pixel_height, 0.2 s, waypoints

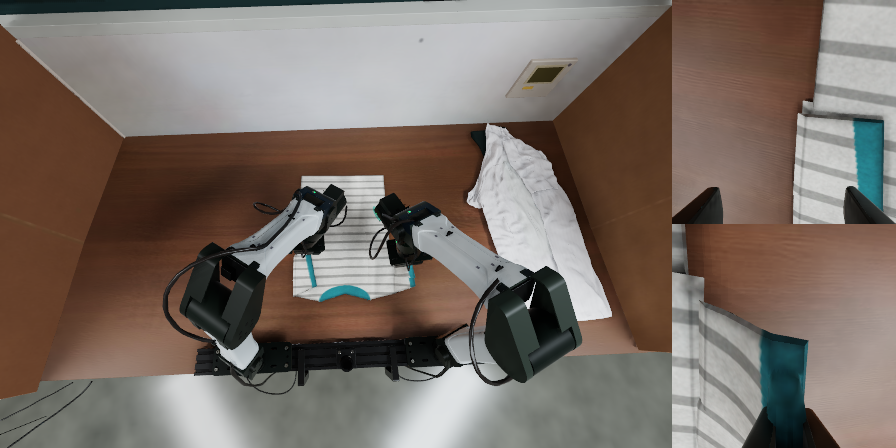R 196 718 178, 24 97 -4, 97 -23 10, 11. L -112 712 207, -36 93 -4, 93 37 8, 50. Camera 804, 0 93 37, 100 1 0

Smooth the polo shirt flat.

R401256099503504482489 L284244103499505476501
